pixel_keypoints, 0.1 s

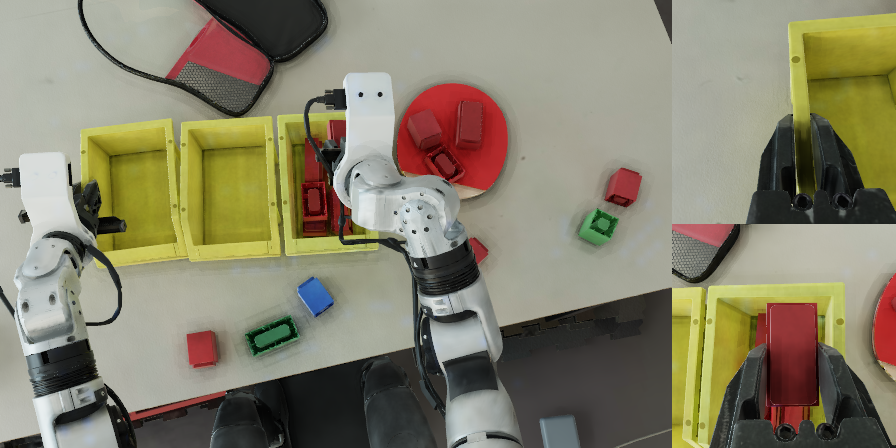R 10 -95 776, -20 -42 88, 98 -5 20, 31. L -314 -47 807, -8 -61 79, 100 -10 2, 11. Camera 838, 0 -26 -96

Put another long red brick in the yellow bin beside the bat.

R516430501486377505502376497 L229536500262444500245445500
